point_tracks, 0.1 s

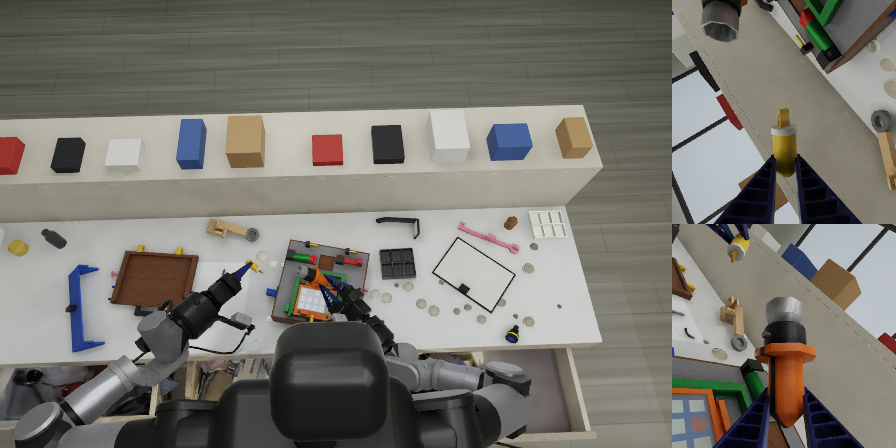R -34 153 1236, -69 -66 29, 55 -75 -37, 26. L -226 109 1193, 56 -49 67, -54 39 74, 17. Camera 1341, 1 -42 -91
0: (355.0, 313.1, 1.201)
1: (318.8, 287.0, 1.244)
2: (328.1, 275.0, 1.227)
10: (214.4, 293.9, 1.113)
11: (245.6, 268.5, 1.207)
12: (251.4, 263.9, 1.179)

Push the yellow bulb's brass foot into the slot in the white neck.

0: (355.0, 313.2, 1.201)
1: (321.3, 283.7, 1.240)
2: (325.4, 278.4, 1.232)
10: (218.6, 285.5, 1.113)
11: (253.1, 259.4, 1.194)
12: (256.6, 258.0, 1.179)
